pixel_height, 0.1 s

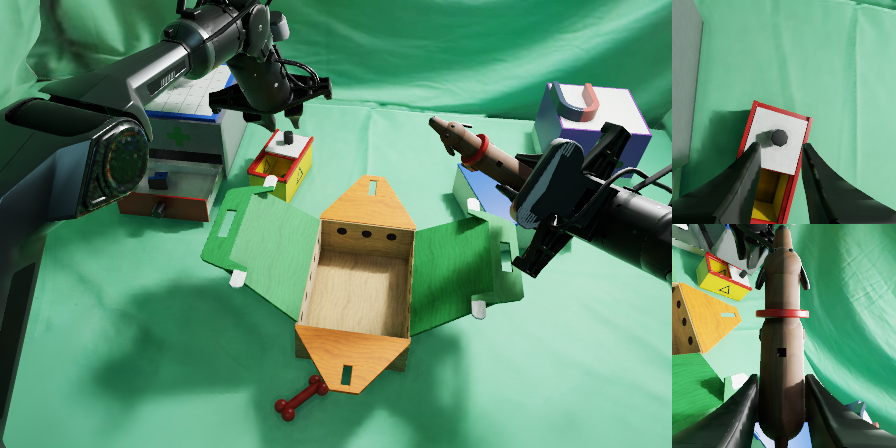R 206 384 480, -44 31 85, 50 -70 51, 30. L -58 470 704, 20 87 45, 98 -20 -4, 28. Camera 575, 2 69 72, 100 -4 0

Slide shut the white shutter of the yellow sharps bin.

R520178191500500500470 L286116106513525517501
